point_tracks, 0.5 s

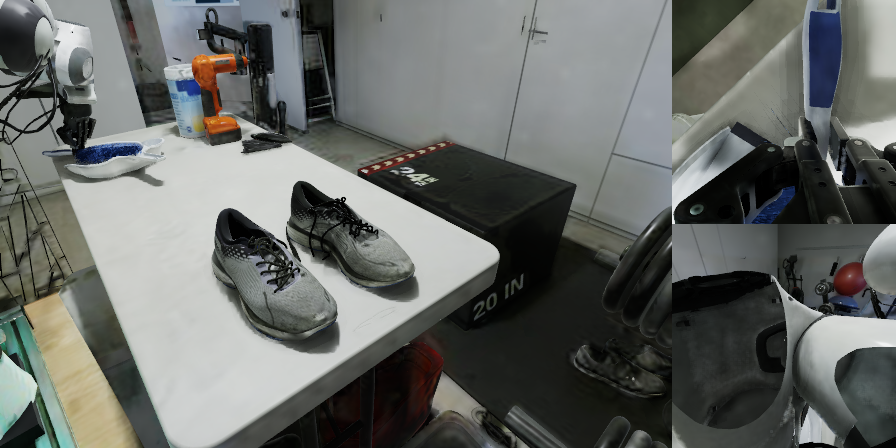R -738 -210 1144, -27 82 51, 11 -50 86, 16. Camera 436, -3 -85 -53
0: (76.2, 110.8, 1.083)
1: (74.6, 153.1, 1.129)
2: (82.8, 148.9, 1.159)

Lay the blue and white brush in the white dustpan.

0: (76.5, 111.2, 1.083)
1: (71.7, 155.2, 1.117)
2: (85.9, 147.8, 1.170)
